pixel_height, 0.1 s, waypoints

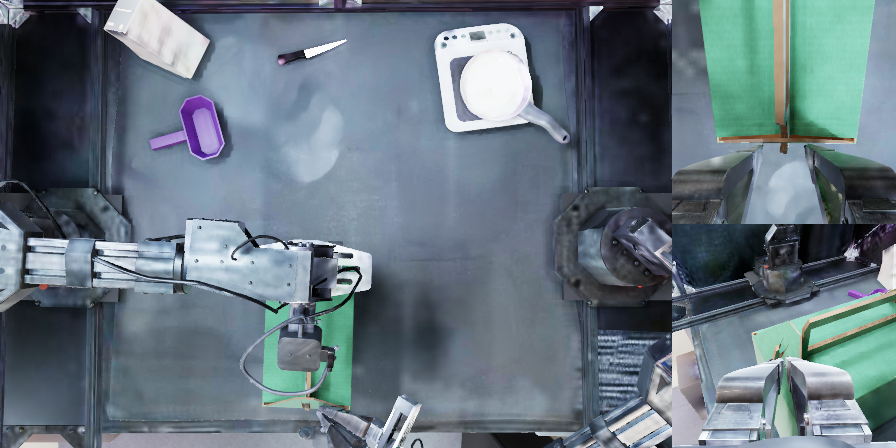R -18 656 -226, -83 37 42, 46 3 89, 0. L -37 655 -20, 0 100 0, -100 0 3, 30. Camera 852, -1 100 4, 100 1 0

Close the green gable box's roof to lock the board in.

R325423188501499498500 L313250196499500499501
